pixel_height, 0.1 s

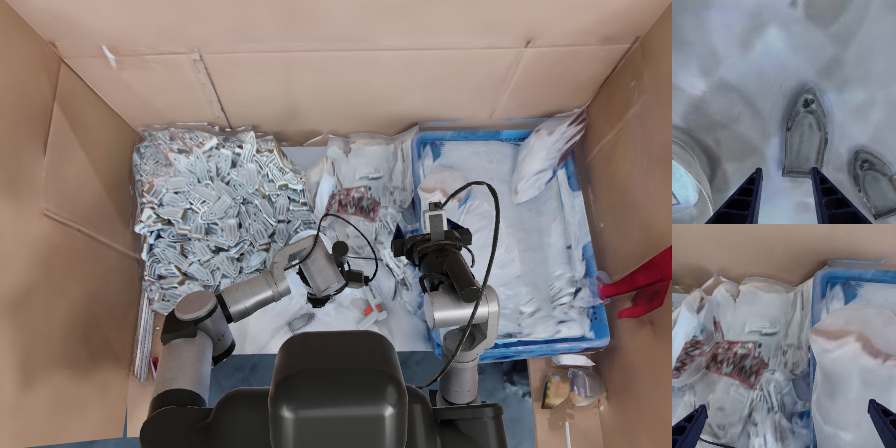R 178 1082 390, -14 56 82, 99 1 17, 103. L -61 1321 293, 1 100 2, -2 2 -100, 34. Camera 1369, -1 94 34, 100 1 0

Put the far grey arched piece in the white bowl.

L319292044499501501499
